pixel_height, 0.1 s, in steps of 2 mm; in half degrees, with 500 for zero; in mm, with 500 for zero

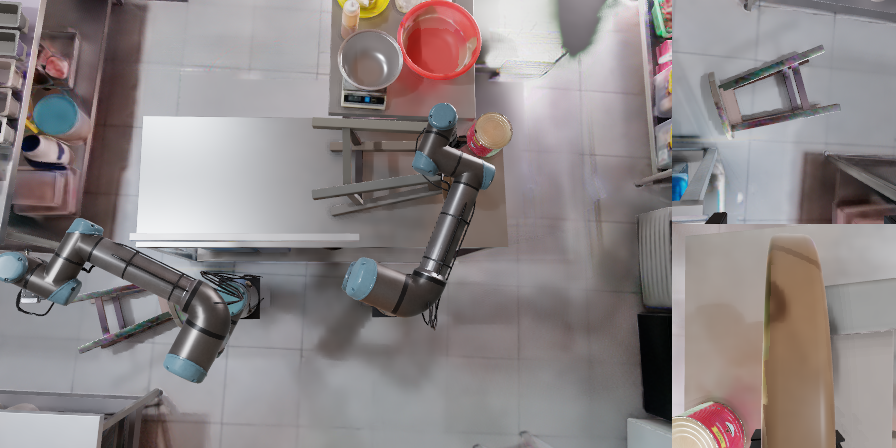R 422 1539 484, 27 96 0, -96 27 -2, 34. L -813 1519 68, -20 98 -1, -98 -20 -1, 88. Camera 2736, 4 99 15, 100 -4 0

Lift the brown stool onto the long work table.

R449150591500500504466 L051274609500500500500
